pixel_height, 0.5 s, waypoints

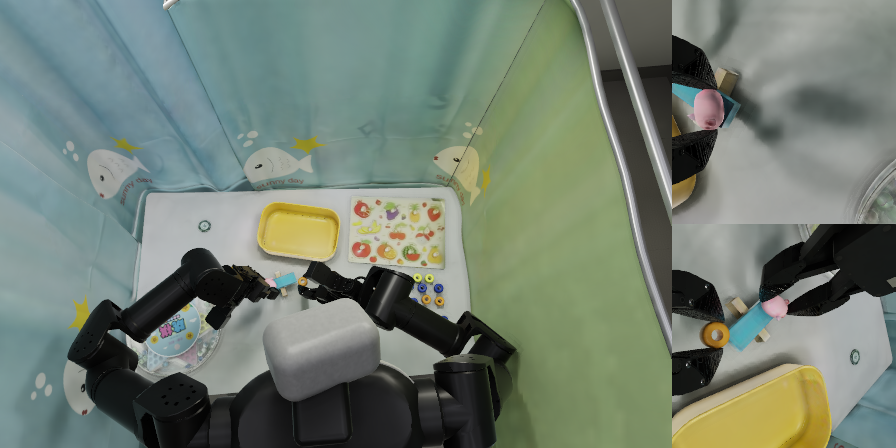R -116 1245 277, -63 72 30, 43 0 90, 25. L -219 1265 271, 17 97 20, -77 0 64, 39. Camera 1325, -2 94 34, 100 2 0

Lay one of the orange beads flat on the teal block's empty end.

R290277071500500500490 L269285060500500500490
